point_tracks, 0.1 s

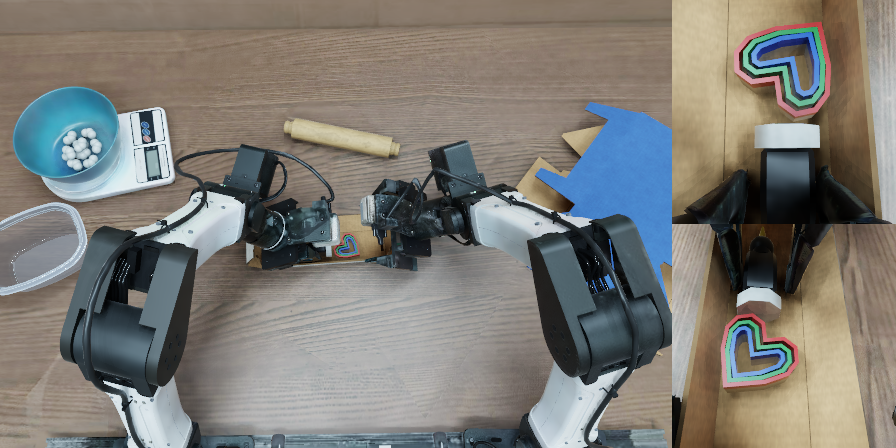R 56 13 912, -75 20 63, -7 -97 23, 90. L -38 38 931, 57 27 77, 6 93 -37, 29. Camera 900, -1 -36 -93
0: (435.3, 216.6, 0.837)
1: (373.6, 266.0, 0.899)
2: (368.1, 199.2, 0.924)
10: (263.4, 227.8, 0.838)
11: (313.2, 261.4, 0.922)
12: (311.9, 233.2, 0.940)

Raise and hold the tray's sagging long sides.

0: (436.2, 215.9, 0.838)
1: (374.7, 265.5, 0.901)
2: (369.4, 198.5, 0.926)
10: (262.5, 231.7, 0.842)
11: (311.1, 266.1, 0.925)
12: (309.9, 238.6, 0.944)
